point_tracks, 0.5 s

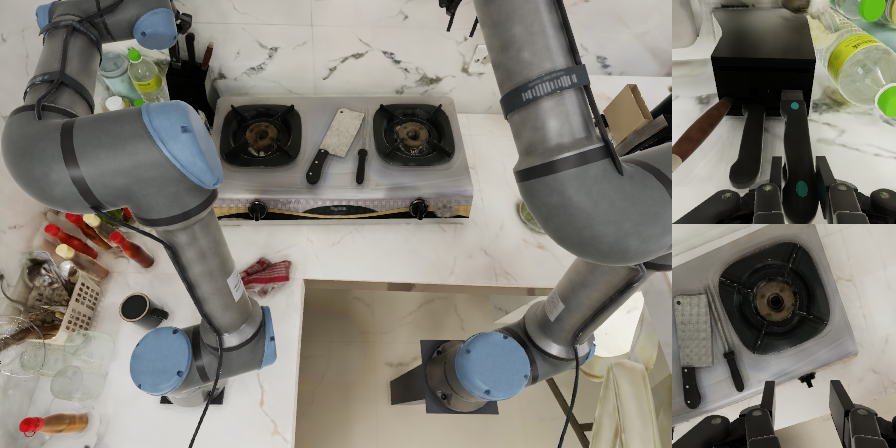R 239 -375 707, -1 45 90, 94 32 -15, 38. L -425 -486 949, -22 2 98, -97 -8 -22, 24. Camera 941, 2 -46 -89
0: (485.1, -42.4, 0.599)
1: (446.9, 22.6, 0.711)
2: (477.2, 30.0, 0.702)
10: (157.5, 5.4, 0.832)
11: (159.8, 31.7, 0.944)
12: (178.4, 35.0, 0.954)

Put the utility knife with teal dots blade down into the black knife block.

0: (485.2, -42.3, 0.599)
1: (447.0, 22.7, 0.711)
2: (477.3, 30.0, 0.702)
10: (159.1, 13.2, 0.849)
11: (166.1, 39.1, 0.964)
12: (174.4, 40.5, 0.968)
